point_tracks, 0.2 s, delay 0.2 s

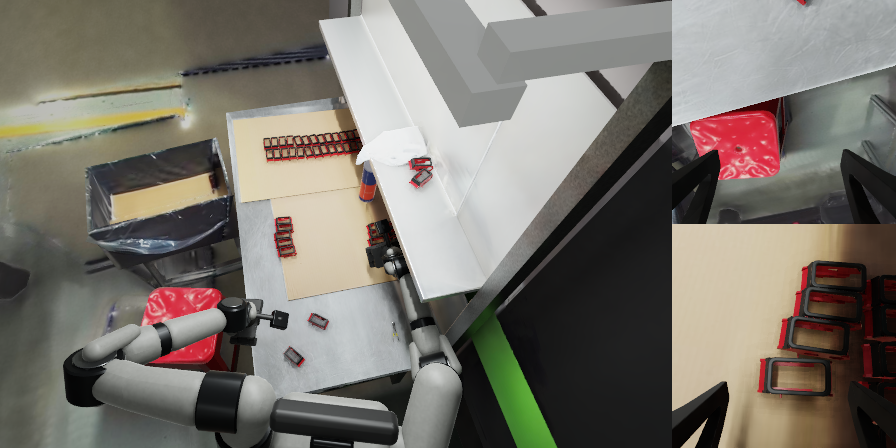R 141 83 1374, -27 -11 96, 93 -29 23, 75. L -237 290 1137, -5 56 83, -7 82 -56, 76. Camera 1256, 3 -55 -84
0: (393.0, 255.8, 1.259)
1: (365.4, 253.5, 1.363)
2: (391.3, 244.7, 1.384)
10: (244.1, 312.8, 1.038)
11: (246.6, 346.9, 1.110)
12: (253.0, 313.0, 1.164)

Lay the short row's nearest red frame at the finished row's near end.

0: (391.3, 256.9, 1.292)
1: (364.8, 254.1, 1.397)
2: (390.3, 246.1, 1.418)
10: (244.1, 312.8, 1.038)
11: (246.6, 346.8, 1.110)
12: (253.0, 313.1, 1.164)
